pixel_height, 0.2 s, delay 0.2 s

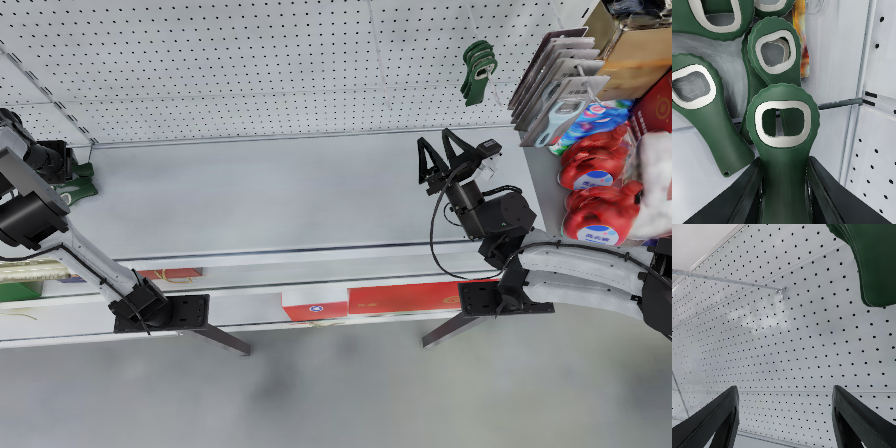R 180 621 432, -44 -30 84, 81 27 52, 61. L -669 861 516, -7 94 33, -4 -33 94, 30. Camera 928, -1 92 39, 100 1 0

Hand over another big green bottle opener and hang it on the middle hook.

R421143302485491508501 L084149115524509502470
